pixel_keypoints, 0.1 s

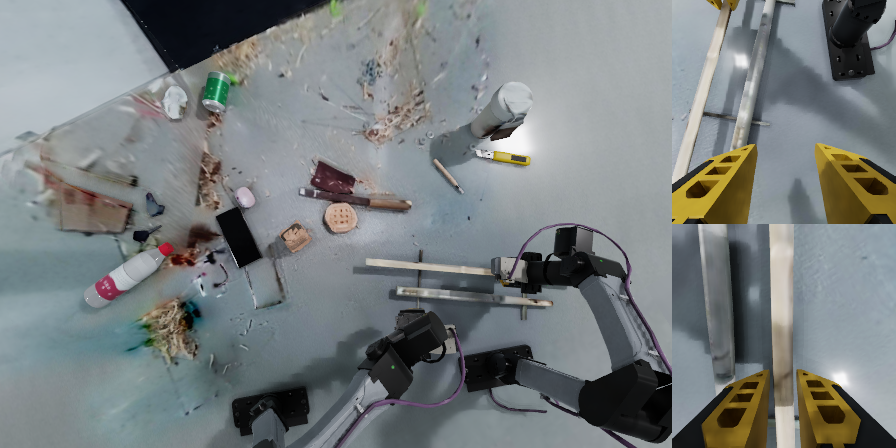R 450 131 861, -37 13 92, 8 -98 17, 21. L 206 255 772, 53 7 85, 10 99 -14, 52. Camera 913, 1 -11 -99

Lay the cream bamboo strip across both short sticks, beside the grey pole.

R706579517664580519664569514 L554689464577687471569637470
